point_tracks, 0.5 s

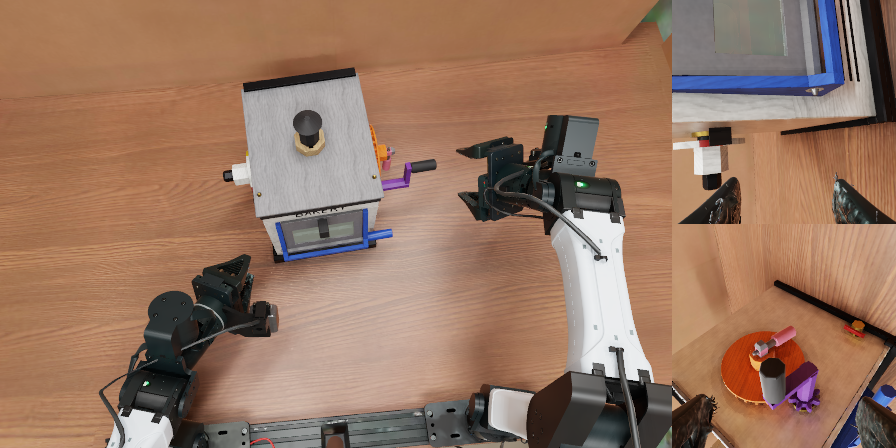R 206 -81 786, -50 -23 83, 13 94 33, 64. L -150 76 814, 41 -61 68, 0 75 66, 44. Camera 947, -1 -34 -94
0: (527.1, 185.5, 0.686)
1: (463.7, 147.6, 0.773)
2: (466.0, 198.5, 0.800)
10: (202.2, 324.0, 0.733)
11: (247.6, 283.0, 0.836)
12: (242.8, 256.3, 0.793)

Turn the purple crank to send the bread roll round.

0: (528.6, 184.6, 0.681)
1: (464.4, 145.5, 0.766)
2: (466.5, 196.7, 0.795)
10: (206.9, 331.5, 0.745)
11: (255.7, 296.2, 0.849)
12: (252.2, 268.7, 0.810)
